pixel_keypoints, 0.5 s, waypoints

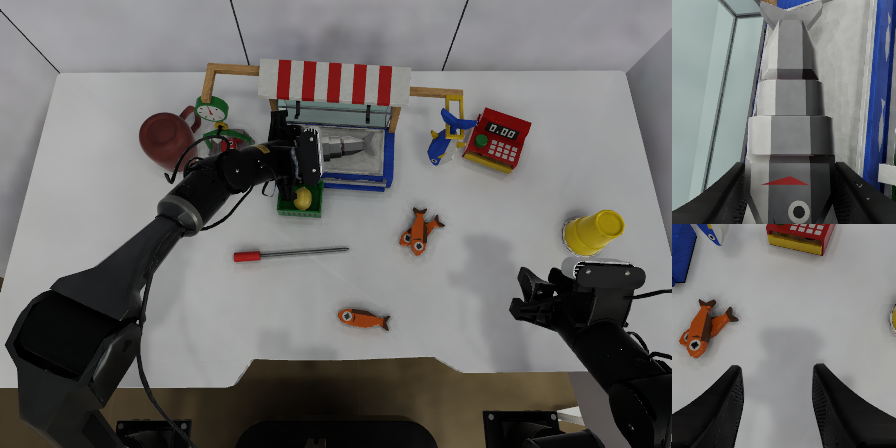R 282 73 594, -9 -45 89, 99 4 12, 38. L -48 -130 753, 48 -30 82, 8 95 30, 46. Camera 757, 0 -31 -95

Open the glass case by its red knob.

R757667500682578499723579500 L430406506473422508469355504
